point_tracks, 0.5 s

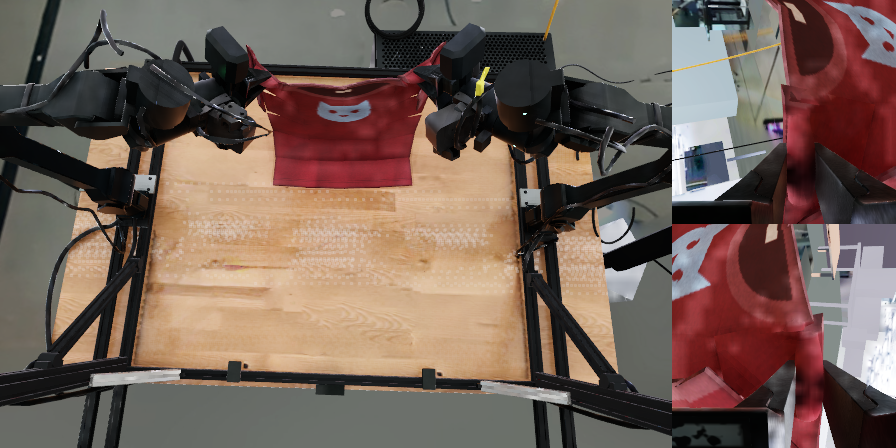R 129 -223 603, -67 -55 50, -23 -48 -85, 12. L -112 -220 611, 70 -49 51, -30 45 84, 12. Camera 913, 1 -25 -97
0: (490.7, 108.5, 0.543)
1: (422.4, 83.8, 0.616)
2: (421.4, 67.1, 0.589)
10: (192.5, 106.4, 0.549)
11: (261.0, 87.1, 0.624)
12: (264.1, 71.4, 0.597)

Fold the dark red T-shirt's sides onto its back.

0: (501.8, 91.3, 0.534)
1: (426.4, 62.5, 0.590)
2: (426.5, 51.9, 0.571)
10: (182.0, 86.5, 0.537)
11: (259.1, 64.5, 0.595)
12: (260.1, 54.5, 0.577)
